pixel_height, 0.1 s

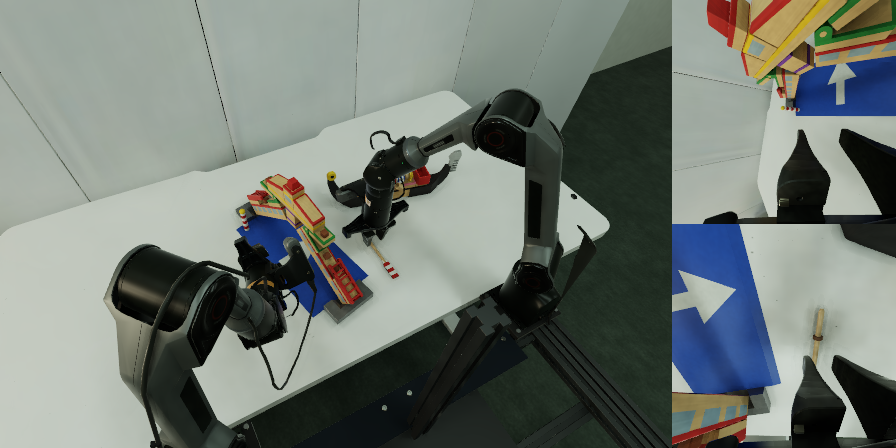R 89 763 581, -1 100 2, 86 -1 50, 29. L -146 674 458, -17 49 85, 41 82 -39, 45. Camera 804, 0 78 63, 100 0 0

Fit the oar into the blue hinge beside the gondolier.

R372241021500502502501 L264265118495501502499
